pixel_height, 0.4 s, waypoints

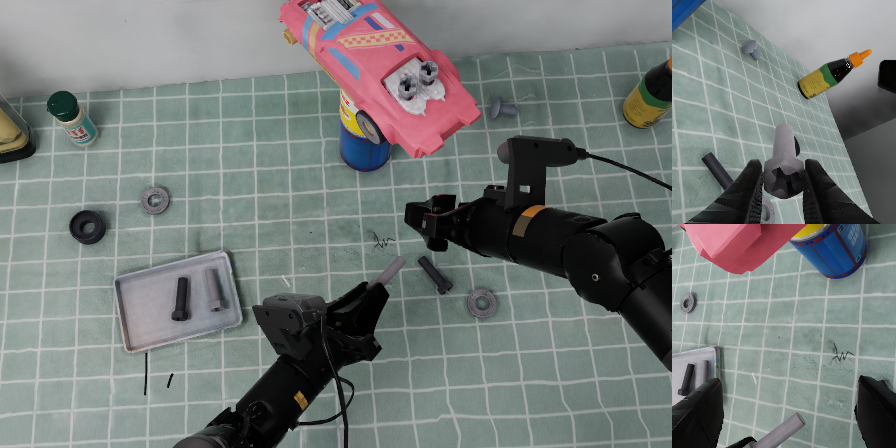R 111 736 259, -51 75 42, 85 49 17, 63. L 38 814 188, 63 23 74, 58 -78 -24, 18. Camera 953, 0 95 32, 100 0 0

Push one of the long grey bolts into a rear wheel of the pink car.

R463156272549467467537 L370296139500500500488
